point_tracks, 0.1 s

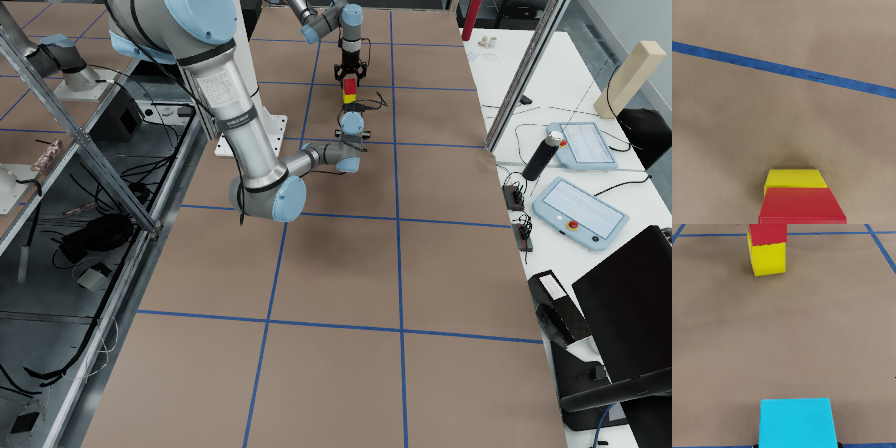R 70 -360 1427, 6 -10 99, 100 7 -6, 51. L 63 -629 1560, 0 57 82, 99 -12 8, 72. Camera 1012, -1 -57 -82
0: (352.4, 132.4, 1.308)
1: (344.4, 136.8, 1.429)
2: (361.4, 137.8, 1.425)
10: (350.6, 60.0, 1.461)
11: (359.8, 84.4, 1.564)
12: (339.8, 86.3, 1.556)

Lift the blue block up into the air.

0: (352.1, 132.3, 1.310)
1: (348.8, 136.9, 1.430)
2: (356.1, 137.3, 1.428)
10: (350.4, 60.0, 1.461)
11: (359.5, 84.5, 1.564)
12: (339.6, 86.3, 1.557)
